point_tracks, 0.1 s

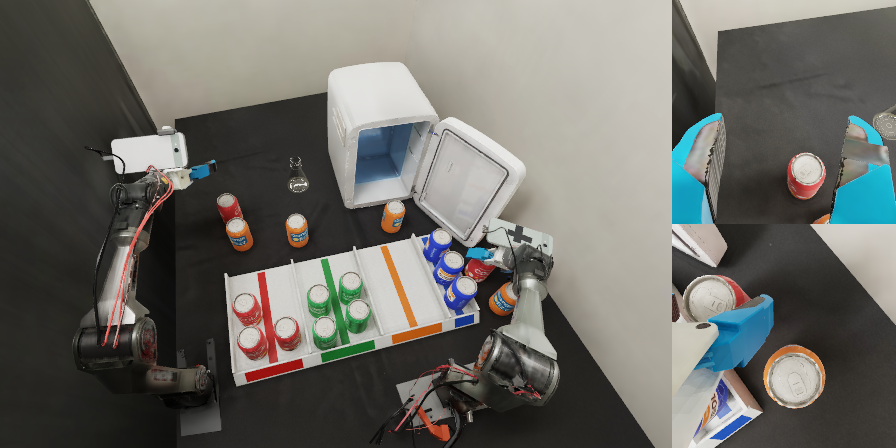R 440 107 993, 20 7 98, 91 35 -21, 88. L -382 -157 907, -10 -37 93, 100 -6 8, 74. Camera 971, 2 -56 -83
0: (496.6, 262.1, 0.875)
1: (467.6, 253.7, 1.004)
2: (504.7, 267.6, 0.981)
10: (178.6, 175.7, 0.796)
11: (211.5, 164.5, 0.910)
12: (175.5, 166.1, 0.903)

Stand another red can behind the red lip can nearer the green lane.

0: (494.2, 262.0, 0.892)
1: (465.3, 255.7, 1.021)
2: (502.1, 269.1, 0.997)
10: (178.7, 175.7, 0.795)
11: (211.6, 164.5, 0.910)
12: (175.6, 166.2, 0.903)
